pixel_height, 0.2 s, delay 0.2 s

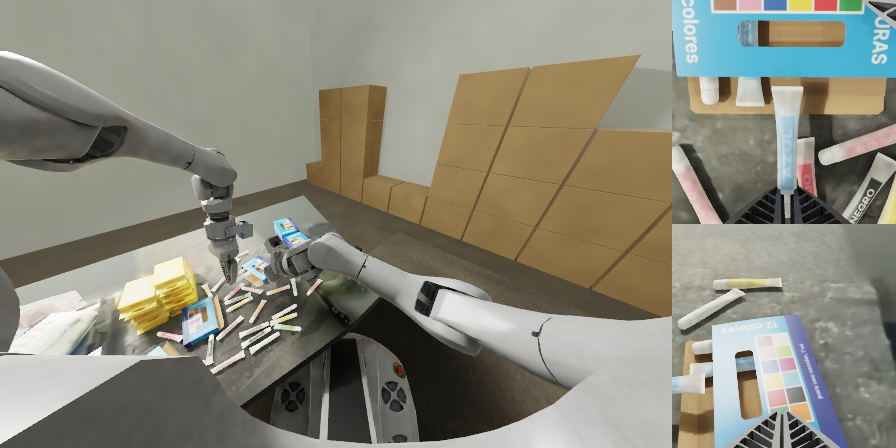R -258 521 541, -54 63 55, 71 0 70, 0. L -370 511 475, -8 99 -12, 83 0 -56, 4. Base. Camera 554, 0 51 86, 100 0 0

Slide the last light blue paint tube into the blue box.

R269270031499500499500 L233283030499500500498 B500500500
